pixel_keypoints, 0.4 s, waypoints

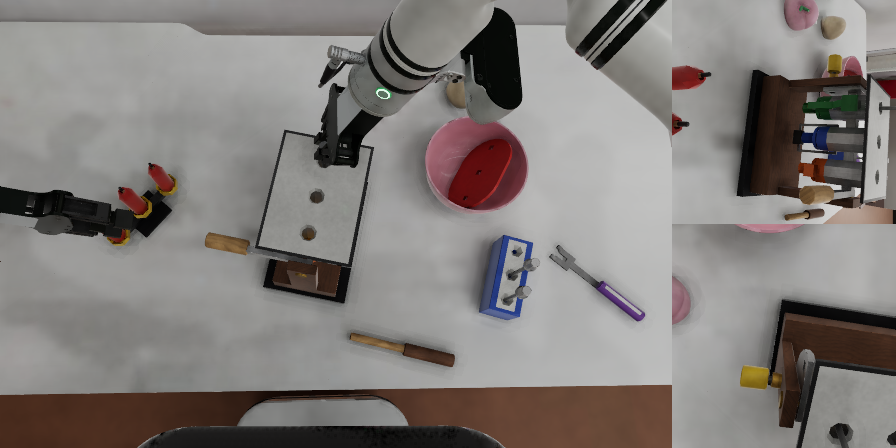R -12 -88 600, -36 26 90, 1 96 -27, 12. L -239 -1 568, 83 17 54, 56 -22 -80, 39. Camera 782, 3 -27 -96

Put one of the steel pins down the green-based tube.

R537311504490356506490413500 L148468501284490504273507498
